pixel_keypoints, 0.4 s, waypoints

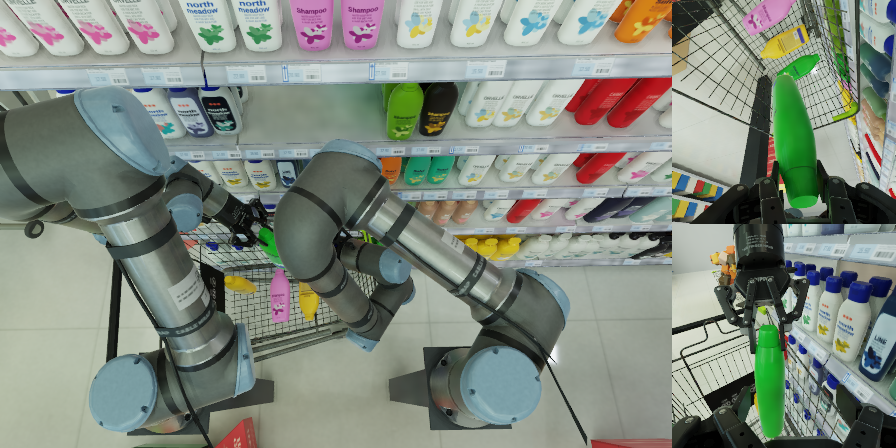R -102 41 1139, -79 -18 58, 45 -82 36, 88. L -186 35 1143, 61 50 61, 40 -86 31, 39. Camera 948, -1 -37 -93

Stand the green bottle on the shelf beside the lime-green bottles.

R507566523463576518480524515 L398485500433514495429523505
